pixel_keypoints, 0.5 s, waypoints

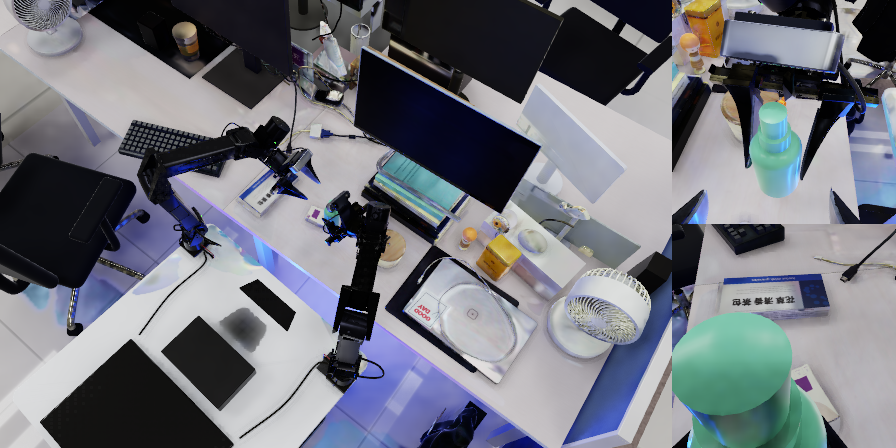R -12 -26 1554, -65 -34 68, 70 -61 36, 46. L -70 -98 1505, 76 64 14, -53 73 -43, 60. Camera 1535, 3 -47 -88

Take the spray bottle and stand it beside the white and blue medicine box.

R524506499493488503498481493 L441406498467461499482434497
